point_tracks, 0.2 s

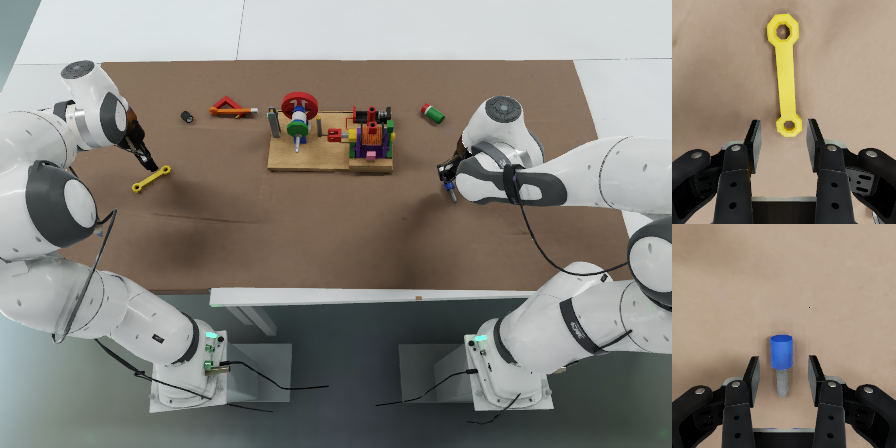R 325 -128 1144, -2 29 96, 97 -23 9, 44. L -523 -172 1170, 4 43 90, -57 -73 38, 39. Camera 1049, -2 -42 -91
0: (468.3, 158.6, 1.029)
1: (443.1, 180.2, 1.141)
2: (465.0, 175.0, 1.147)
10: (129.7, 136.5, 1.061)
11: (146.3, 156.0, 1.181)
12: (154.7, 170.1, 1.159)

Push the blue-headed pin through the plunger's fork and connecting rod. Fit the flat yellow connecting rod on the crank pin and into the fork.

0: (468.1, 158.7, 1.027)
1: (442.8, 180.2, 1.139)
2: (464.7, 175.1, 1.145)
10: (128.8, 137.3, 1.062)
11: (144.1, 156.6, 1.181)
12: (154.1, 170.0, 1.161)
